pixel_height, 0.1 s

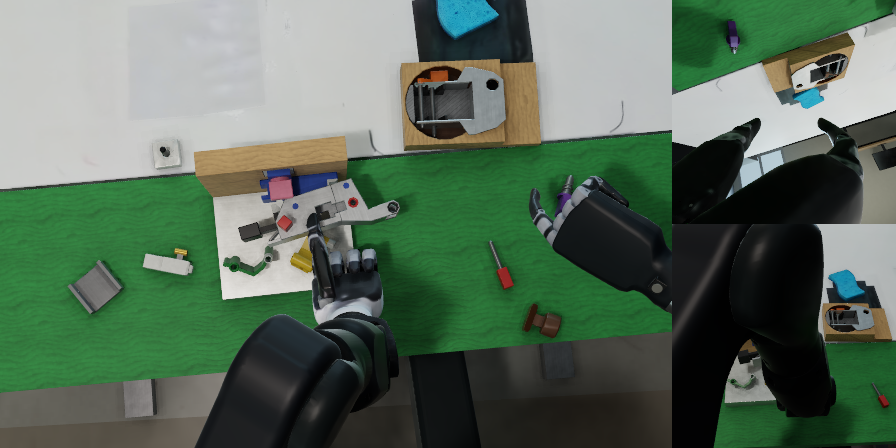R 255 1039 160, -11 72 69, -96 -26 12, 54, tips 6 88 175, 8 159 188, -6 94 121, -25 98 124, -43 98 120. L -25 1117 144, -31 5 95, 1 100 -5, 39, tips 4 111 164, 5 173 168, 14 113 108, 34 116 106, 51 119 104. Camera 1218, 0 99 13, 100 0 0

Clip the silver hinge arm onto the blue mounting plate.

R566202179500500500506t500500500i500499500l500500500 L313224101500500500461t500500500i500500500
